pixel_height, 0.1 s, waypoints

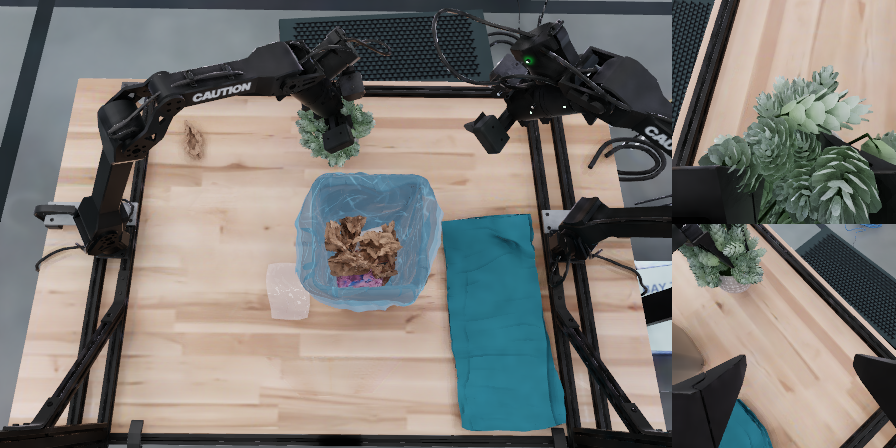R 261 770 472, -44 82 36, 63 0 78, 80. L 28 896 526, 48 87 10, 19 0 -98, 35. Camera 1019, 1 95 32, 100 -1 0

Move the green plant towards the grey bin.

R484110249500500500499 L347127096500501500465
